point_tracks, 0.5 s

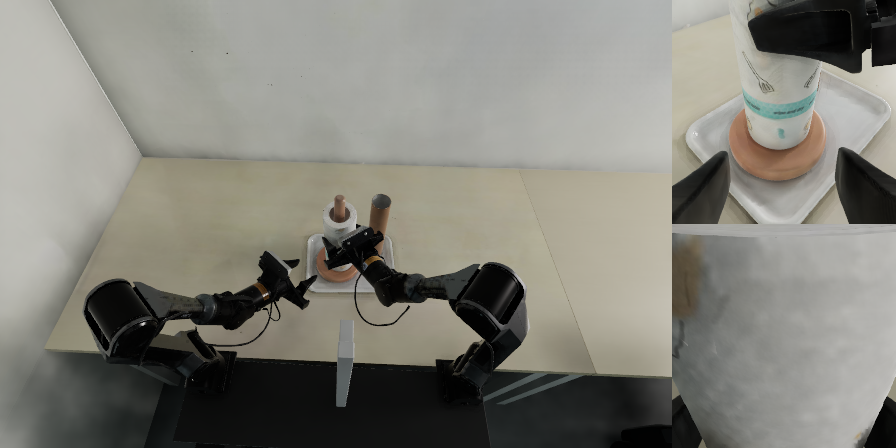R 11 27 921, -51 -52 69, 85 -44 29, 81. L -85 121 901, 63 -28 72, 71 58 -39, 60. Camera 952, 0 -57 -82
0: (366.3, 261.6, 0.838)
1: (323.7, 243.1, 0.906)
2: (356.3, 225.8, 0.935)
10: (266.5, 291.1, 0.815)
11: (313.5, 281.5, 0.886)
12: (292.5, 261.7, 0.917)

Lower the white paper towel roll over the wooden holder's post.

0: (366.3, 261.5, 0.838)
1: (320.4, 245.1, 0.903)
2: (359.1, 224.4, 0.939)
10: (266.6, 290.9, 0.815)
11: (313.8, 281.4, 0.885)
12: (292.6, 261.3, 0.917)
